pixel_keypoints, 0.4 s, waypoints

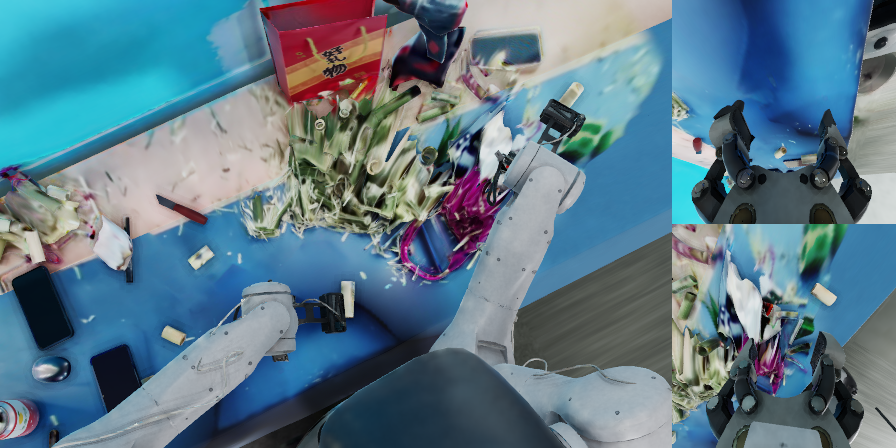R 365 -96 1211, 23 -12 97, 85 51 -14, 80. L -101 197 1210, 0 22 98, 10 97 -22, 92. Camera 1276, 0 -23 -97

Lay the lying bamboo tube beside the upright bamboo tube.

R743409553717398551746458548 L501611517500669515501575516
